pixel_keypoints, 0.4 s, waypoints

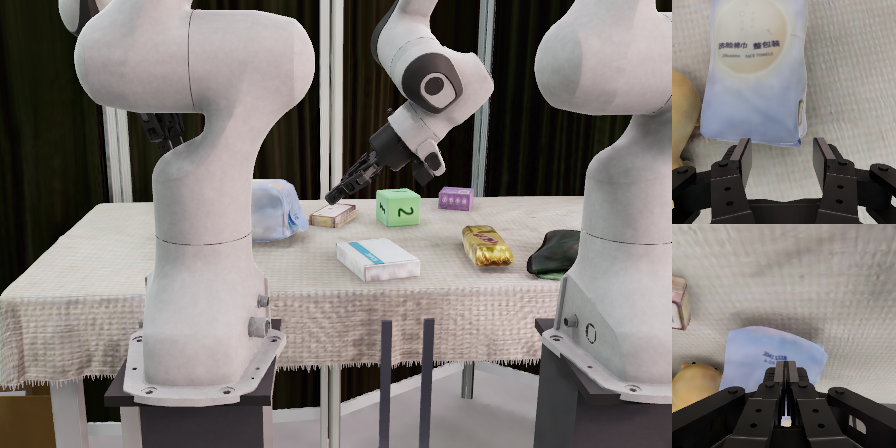R 0 -53 1289, -75 62 25, -7 31 -95, 1. L -292 -131 1307, 30 93 19, -16 25 -96, 43. Camera 375, 0 -97 -26

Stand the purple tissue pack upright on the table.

R549403501498461502497465506 L309307517327405519339397514
